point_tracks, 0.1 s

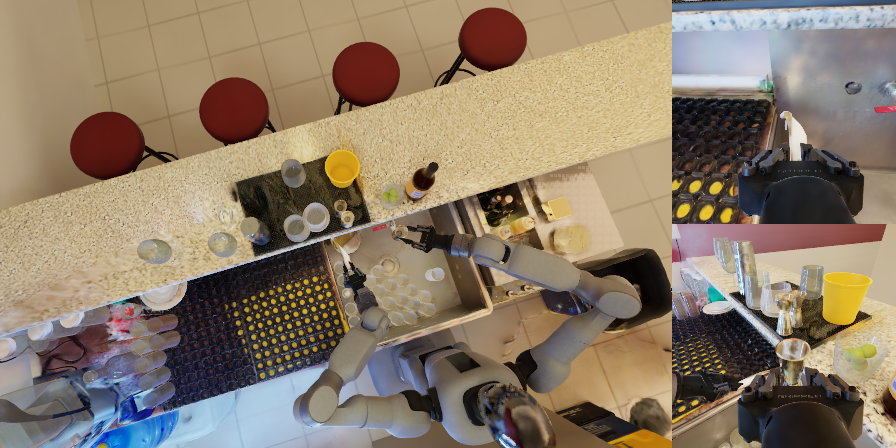R 228 32 1266, -82 -18 54, 31 -93 16, 34. L 42 156 1468, -32 -62 72, 93 -36 10, 18. Camera 1949, 0 -18 -98
0: (433.7, 240.3, 1.201)
1: (398.5, 240.5, 1.261)
2: (402.9, 226.0, 1.270)
10: (356.7, 284.0, 1.381)
11: (350.5, 260.6, 1.470)
12: (341.9, 264.0, 1.466)

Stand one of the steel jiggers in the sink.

0: (435.8, 241.7, 1.210)
1: (402.3, 236.3, 1.274)
2: (404.1, 231.1, 1.277)
10: (356.6, 285.7, 1.378)
11: (347.5, 262.4, 1.462)
12: (343.0, 264.4, 1.460)
